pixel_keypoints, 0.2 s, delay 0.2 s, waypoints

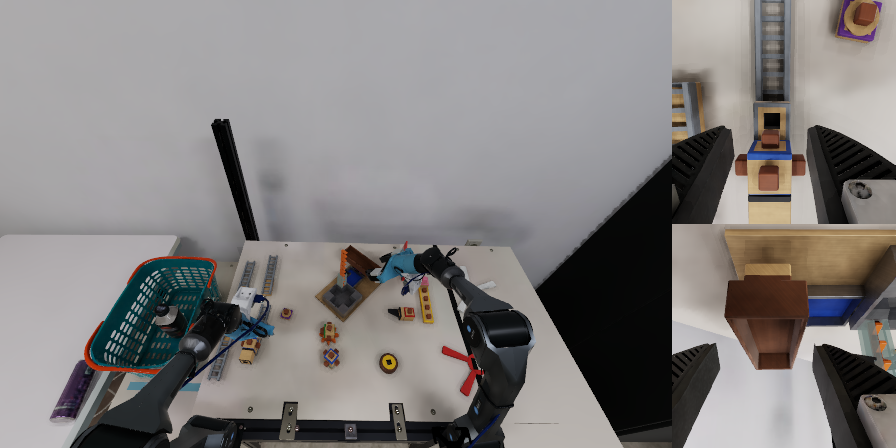R 139 143 937, -51 16 84, -70 50 -52, 67. L -242 314 786, 0 48 88, 100 8 -5, 49. Camera 853, 3 -70 -71

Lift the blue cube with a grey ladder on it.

R565559497549550500531574494 L406655524428666521408663521
